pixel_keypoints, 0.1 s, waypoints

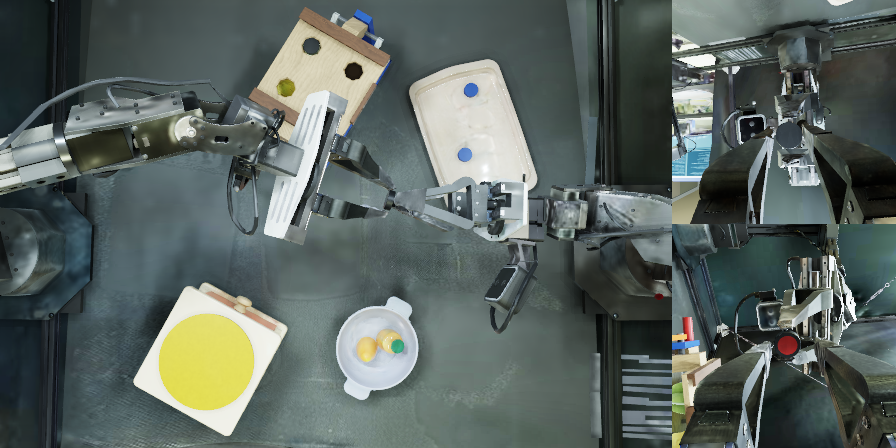R 71 -24 586, -100 -2 -6, 6 -7 -100, 33. L 49 -28 588, 80 28 53, 29 -95 7, 21. Camera 856, 0 -6 -100

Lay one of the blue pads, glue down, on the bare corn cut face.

R691471507578471512589463505 L433386486534433485528459487
